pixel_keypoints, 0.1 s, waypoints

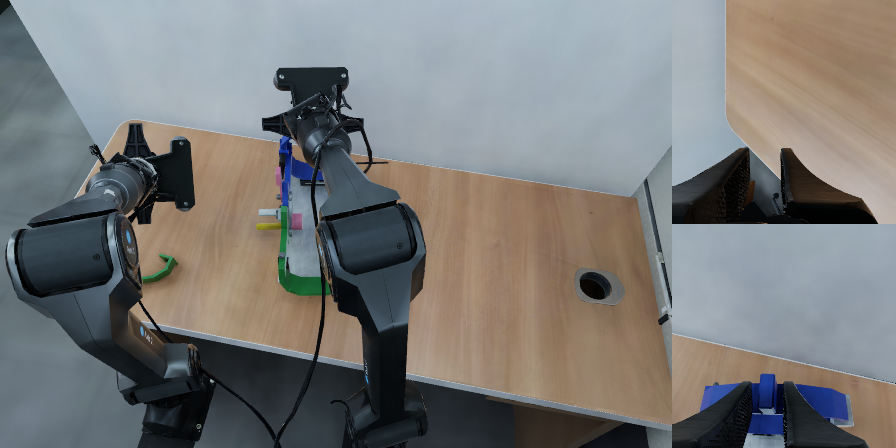R -40 -176 905, -4 -18 98, 100 0 4, 21. L -340 -92 913, -25 -15 96, 4 99 16, 21. Camera 807, 1 -57 -82

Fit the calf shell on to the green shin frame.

R477350500464352499490352500 L297446466301471465299441472
